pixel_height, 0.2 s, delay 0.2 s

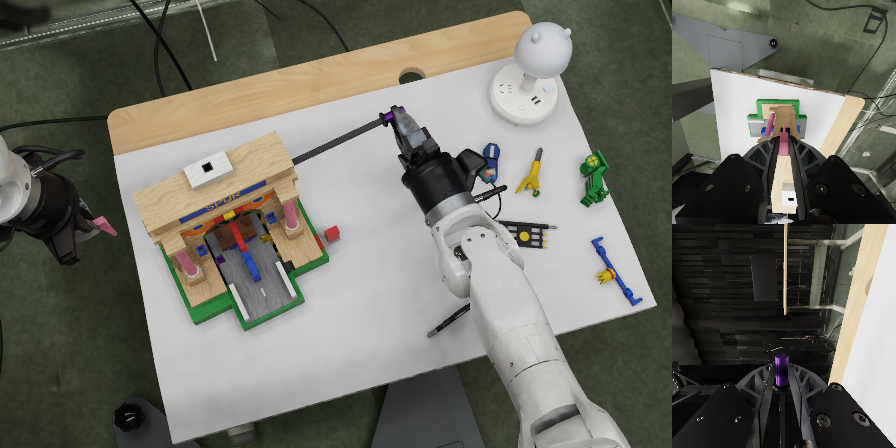R 86 1019 509, -44 0 90, 0 100 0, 14. L -312 924 313, 24 97 11, -44 1 90, 10. Camera 1230, 0 95 32, 100 0 0

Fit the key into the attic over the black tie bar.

R380127210500500500486 L094223307500500500490
